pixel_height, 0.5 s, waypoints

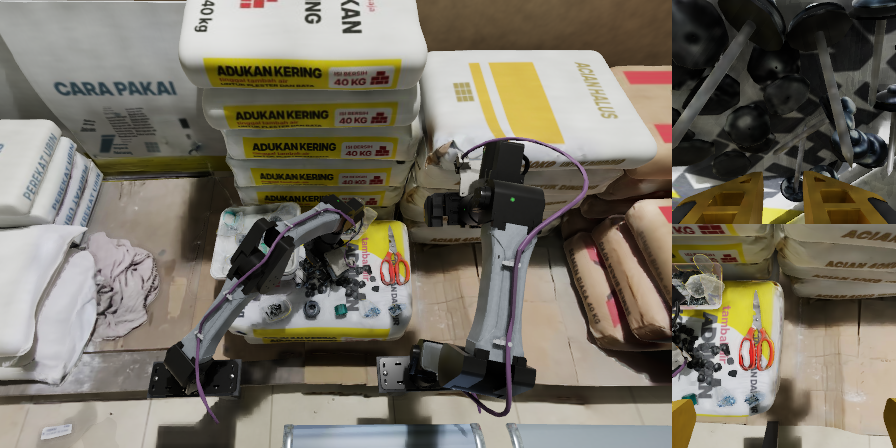R 263 654 392, 0 88 47, 100 -2 3, 93. L -36 1011 446, -26 96 -4, -71 -22 -67, 16. Camera 1036, 2 88 48, 100 -2 0

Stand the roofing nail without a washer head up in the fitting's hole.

R457212381500500500500 L315259011498499501501
